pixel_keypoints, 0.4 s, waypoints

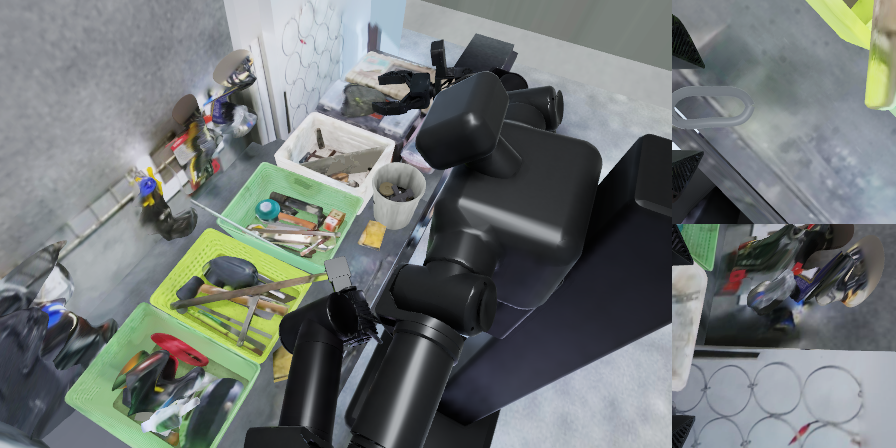R 92 -352 1089, -95 -4 31, 21 -81 54, 103. L 23 257 963, -5 38 92, 96 -24 15, 63. Camera 998, 0 -55 -83

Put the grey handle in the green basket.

L511649539521653535493667534
